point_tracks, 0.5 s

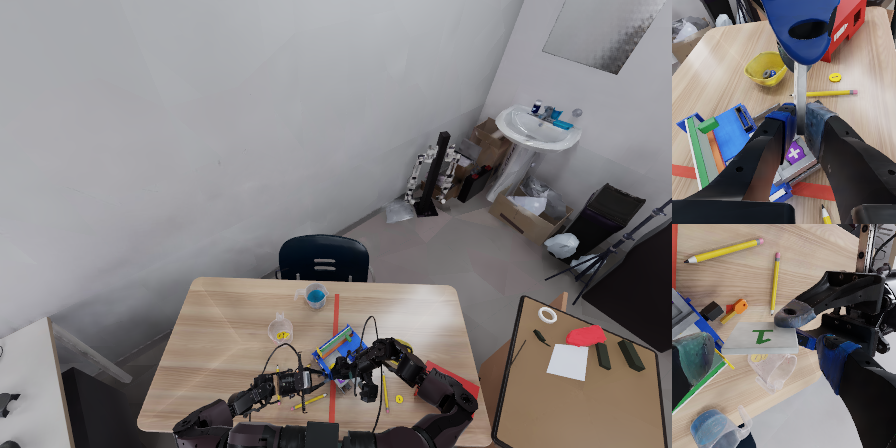R 7 467 948, -68 59 43, -68 -28 -68, 64. L -24 477 961, 95 1 31, 14 87 -47, 5. Camera 1238, 1 -67 -74
0: (366.6, 360.9, 0.896)
1: (347.3, 375.8, 0.977)
2: (328.9, 377.3, 0.920)
10: (289.8, 383.3, 0.924)
11: (328.9, 382.0, 0.955)
12: (327.9, 373.2, 0.966)

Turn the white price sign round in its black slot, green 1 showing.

0: (373.8, 356.9, 0.882)
1: (353.8, 372.0, 0.964)
2: (335.3, 373.4, 0.907)
10: (290.0, 383.4, 0.922)
11: (329.1, 381.6, 0.953)
12: (328.3, 374.5, 0.963)
